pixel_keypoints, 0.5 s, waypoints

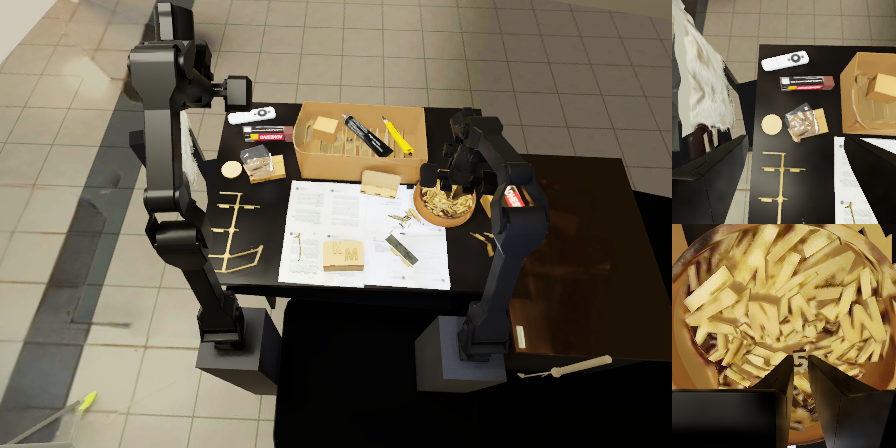R 299 -74 1039, -1 50 87, 99 13 -6, 8. L -248 -244 799, 0 -10 99, 100 2 0, 67. Camera 934, 1 -46 -89

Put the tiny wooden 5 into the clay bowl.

R626417504605458504622461503 L356297500398319500356318500
